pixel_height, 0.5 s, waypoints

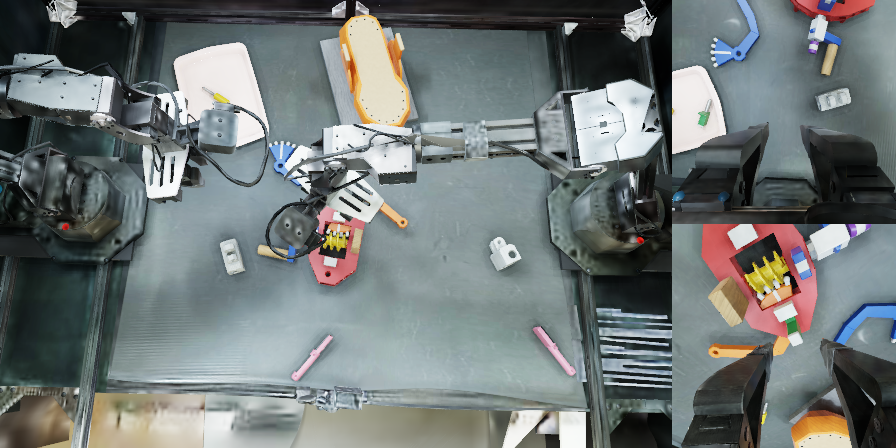R 8 817 276, 0 100 0, -81 0 59, 36. L -200 746 299, 28 96 0, 2 -1 -100, 27. Camera 937, 1 96 28, 100 -1 0

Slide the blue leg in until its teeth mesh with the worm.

R308170076500565498501 L191174199501506496501
